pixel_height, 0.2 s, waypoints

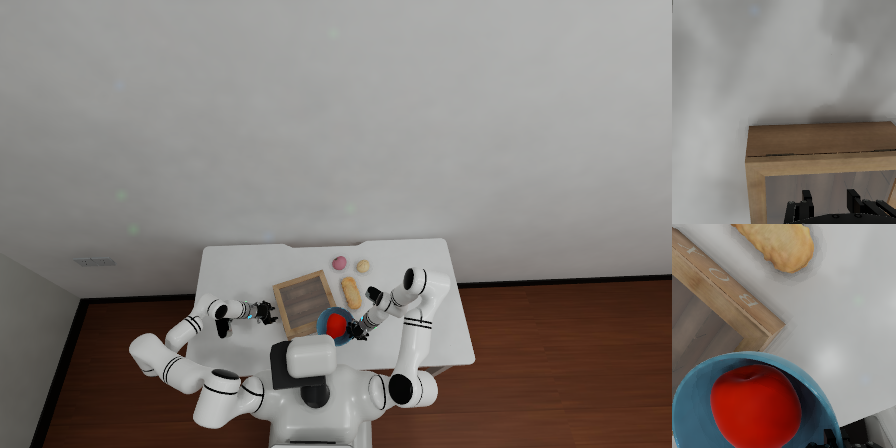R 93 1353 334, -31 95 -7, 85 24 -47, 5. L -215 1355 419, 42 88 21, -36 -6 93, 36. Camera 1523, 2 85 52, 100 -2 0

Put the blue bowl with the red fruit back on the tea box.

R345329169501499500495 L273314168500500500501
